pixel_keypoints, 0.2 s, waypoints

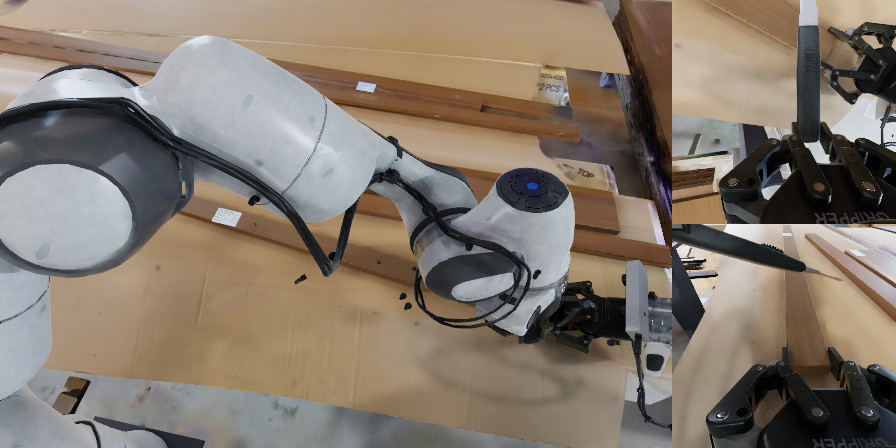R 393 169 842, -84 0 55, 35 -77 54, 49. L 312 175 693, 31 62 72, 95 -23 -21, 28. Camera 812, -1 -58 -82

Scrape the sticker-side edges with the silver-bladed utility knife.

R771639500698638513700619487 L676622539686679531672679526
